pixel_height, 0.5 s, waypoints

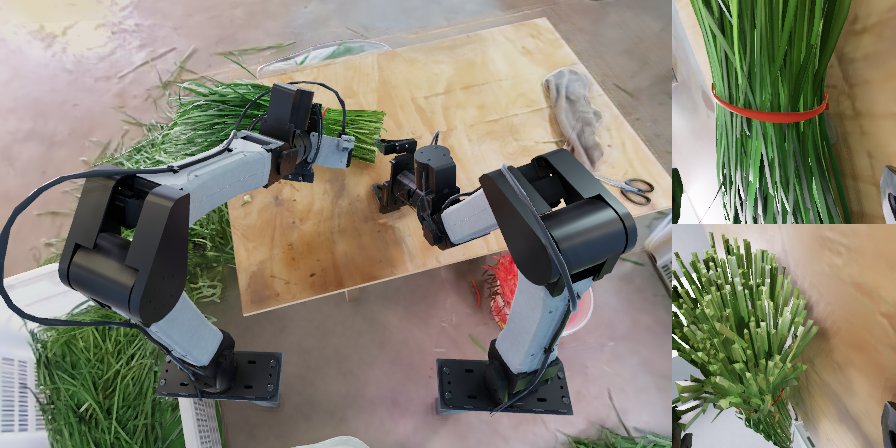R 60 670 491, -50 39 78, -4 88 -47, 98. L -84 616 520, 12 68 72, -16 73 -67, 98. Camera 1220, -4 88 47, 100 4 0

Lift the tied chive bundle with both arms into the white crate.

R377161557504500501501 L310139591501502499500
